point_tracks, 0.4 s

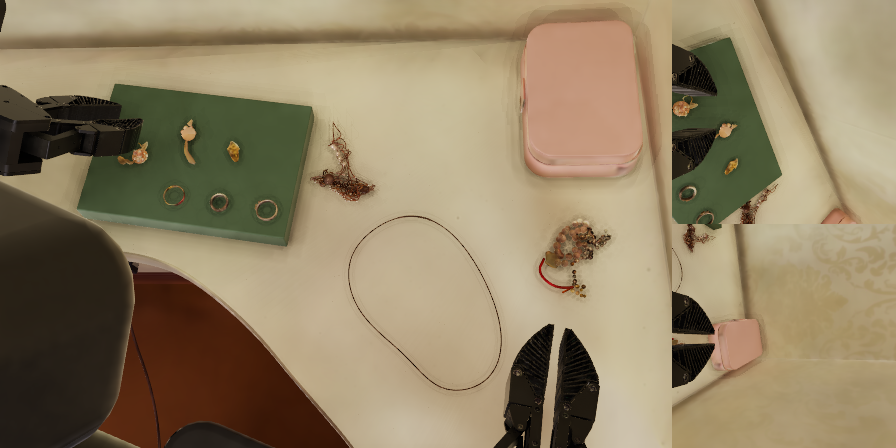R 164 92 671, 23 -77 59, 97 19 -14, 8. L -220 -102 910, 61 -12 78, 73 47 -50, 30. Camera 870, -9 -37 -93
0: (538.8, 500.9, 0.601)
1: (536.6, 343.6, 0.673)
2: (573.9, 351.3, 0.669)
10: (13.2, 128.3, 0.816)
11: (134.1, 133.8, 0.897)
12: (104.1, 113.7, 0.922)

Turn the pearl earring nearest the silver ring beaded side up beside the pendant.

0: (538.7, 501.0, 0.601)
1: (536.9, 343.9, 0.673)
2: (573.6, 351.4, 0.670)
10: (30.3, 145.2, 0.833)
11: (142.2, 157.8, 0.921)
12: (116.8, 125.5, 0.938)
